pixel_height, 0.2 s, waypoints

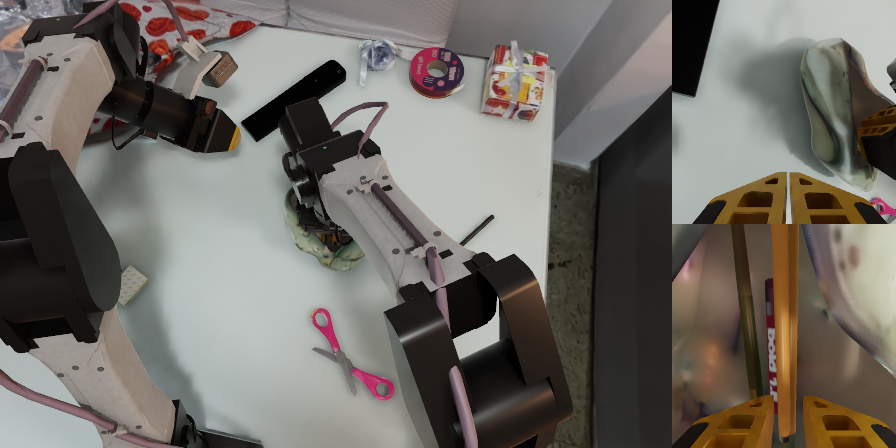R 2 662 262, 3 98 18, 100 -2 -6, 14. L -145 583 351, 66 75 8, 67 -53 -53, 0. Camera 701, 0 93 36, 100 0 0

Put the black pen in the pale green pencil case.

R337194103501504505499
